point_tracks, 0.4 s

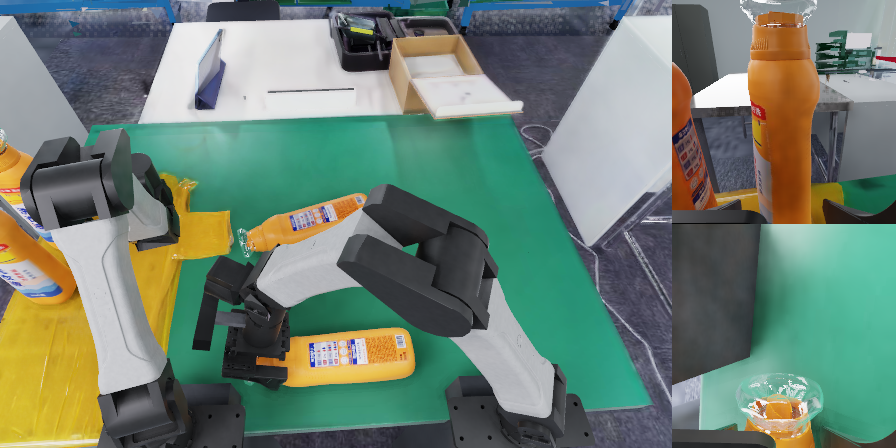R -106 251 699, -29 76 58, -9 -63 77, 74. L -507 -31 773, -100 -8 4, 9 -80 59, 74. Camera 736, 1 -58 -81
0: (291.1, 324.3, 0.630)
1: (275.3, 391.0, 0.663)
2: (276.7, 342.9, 0.736)
10: (137.0, 212.7, 0.768)
11: (88.3, 190.0, 0.801)
12: (65.6, 227.5, 0.746)

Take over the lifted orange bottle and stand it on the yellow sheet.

0: (292.2, 325.1, 0.630)
1: (276.5, 377.7, 0.683)
2: (277.5, 355.9, 0.716)
